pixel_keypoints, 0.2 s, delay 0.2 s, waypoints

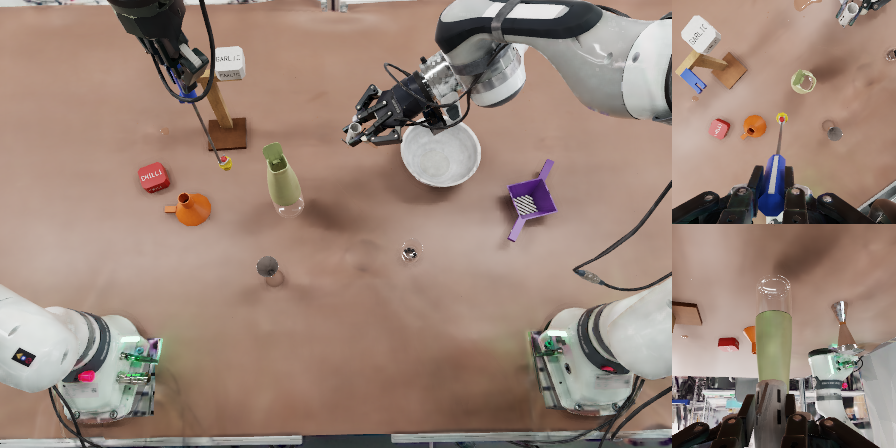R 34 -181 909, -82 45 35, 35 88 -31, 26. L -211 -199 612, -3 32 95, 76 63 -19, 18. Camera 1055, -1 -33 -94

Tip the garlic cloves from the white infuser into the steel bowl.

R586325520531359508534372517 L309224548348320542337310536
